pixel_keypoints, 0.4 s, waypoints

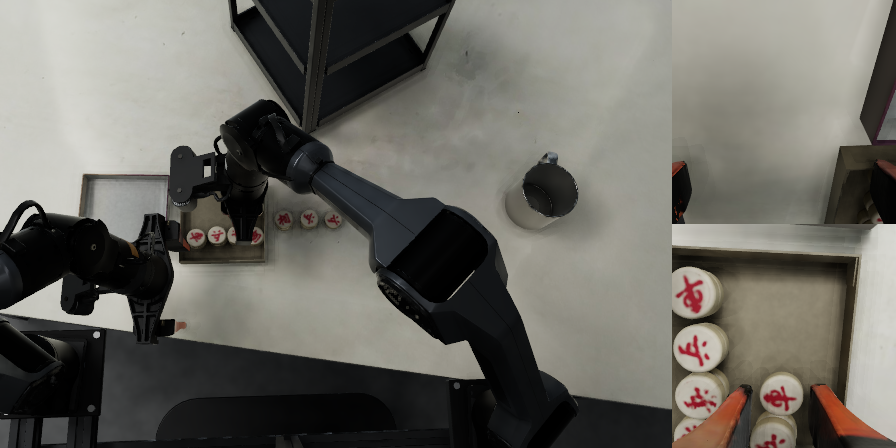R -143 -31 863, -25 31 92, -6 -95 31, 35. L -219 85 820, 22 24 94, -1 -97 25, 100. Camera 858, 9 -28 -96

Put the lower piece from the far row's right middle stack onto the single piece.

R411426514402501512402444513 L296569503344531503339660500
